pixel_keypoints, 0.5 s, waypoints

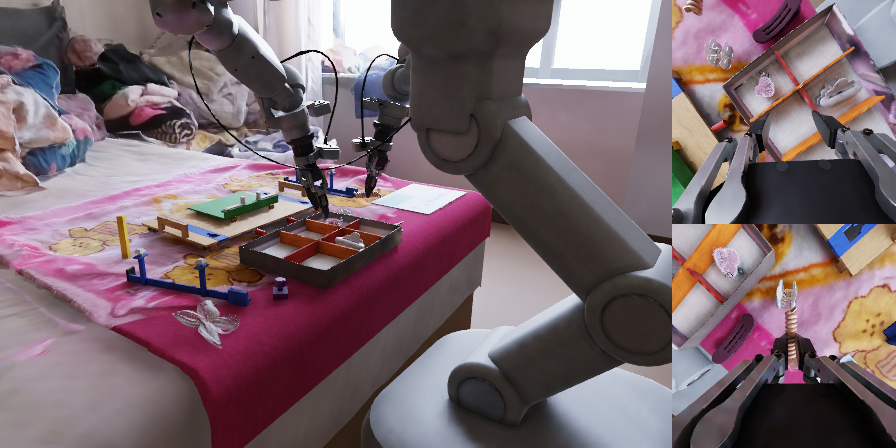R 85 -82 1433, -24 93 27, -21 -32 92, 12. L -36 -33 1257, 24 88 41, 41 29 -86, 56. Camera 466, 0 -94 -33

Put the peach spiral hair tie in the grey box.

R510387409498459414497455408 L442431394464518387453502400
